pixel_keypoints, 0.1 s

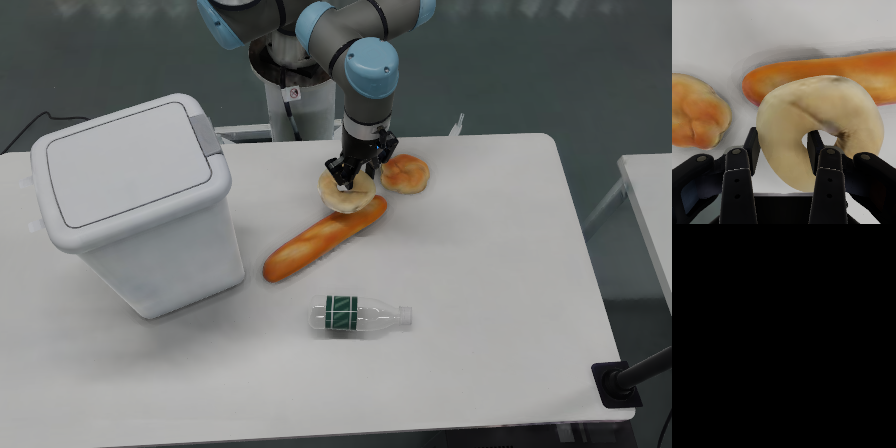R 44 -86 1050, -2 48 88, -86 44 -26, 43. Camera 965, 1 -48 -88

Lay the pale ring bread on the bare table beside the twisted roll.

R520335541525389533508400541
